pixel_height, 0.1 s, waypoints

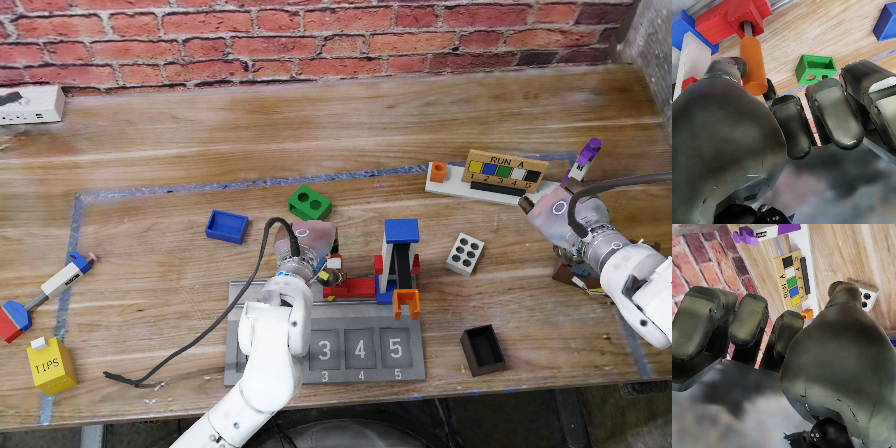R 327 865 491, 22 91 35, 42 24 -88, 48, tips -4 -132 248, -2 -190 249, 12 -136 156, 36 -137 149, 50 -146 133. L 1 998 499, 23 97 10, -26 -4 97, 20, tips -39 156 226, -39 187 225, -16 150 130, 6 152 125, 21 164 111. Camera 1134, 0 87 50, 100 0 0

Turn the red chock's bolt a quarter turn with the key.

R551228270500500501501t500500500i500501500 L339264136499480499484t500500500i500500500l500500500
